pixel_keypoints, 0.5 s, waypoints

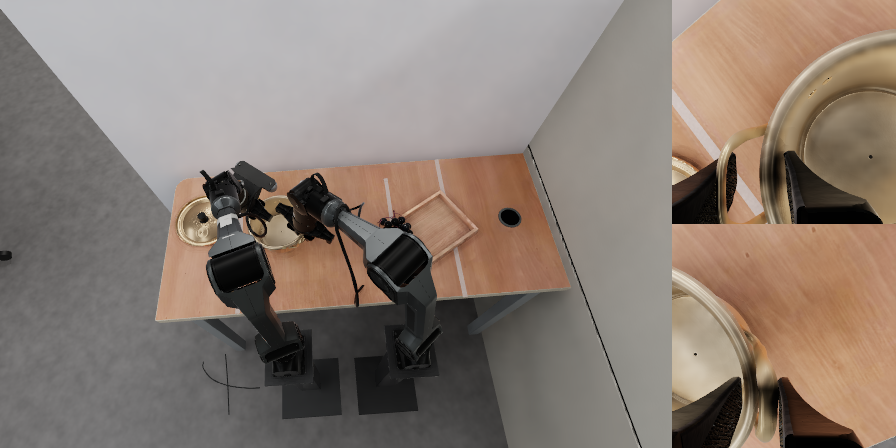R -81 25 992, -9 40 91, 85 51 -14, 23. L -224 -45 1049, 10 15 98, 84 52 -17, 32. Camera 995, -2 -46 -89

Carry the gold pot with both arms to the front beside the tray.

R487491487476522481488526489 L412502444425513456412509446
